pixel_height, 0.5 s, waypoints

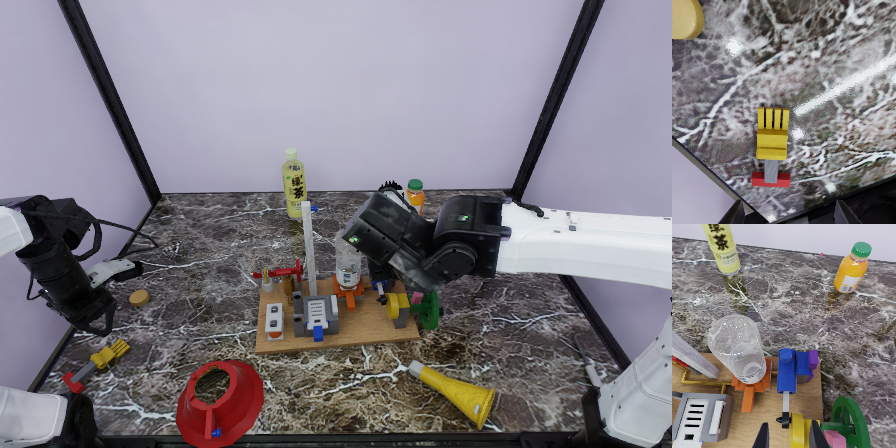R 86 420 421, -7 62 78, 99 -3 11, 22. L -443 542 360, 0 100 -3, 86 -1 -51, 54. Camera 653, -1 65 76, 100 1 0

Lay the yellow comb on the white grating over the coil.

R448245251478489502499 L090346065487509509501
